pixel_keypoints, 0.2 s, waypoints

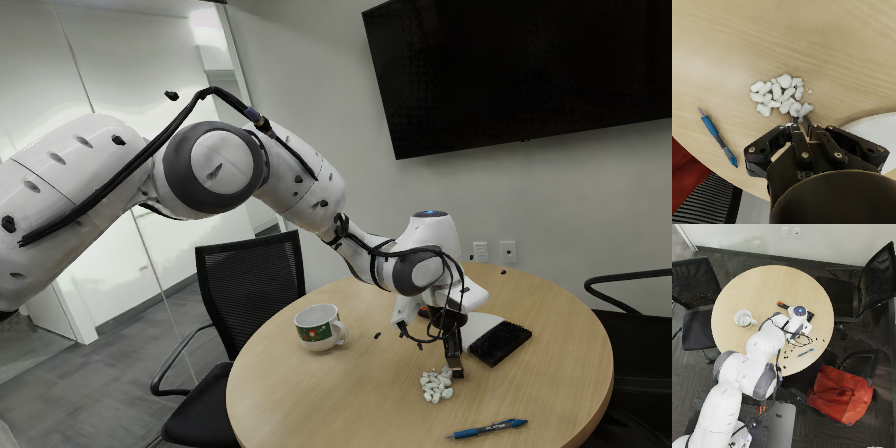R 256 305 811, 23 94 24, 27 -30 91, 15. Camera 560, -23 -94 -25

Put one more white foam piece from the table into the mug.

R609633498618713506619704489
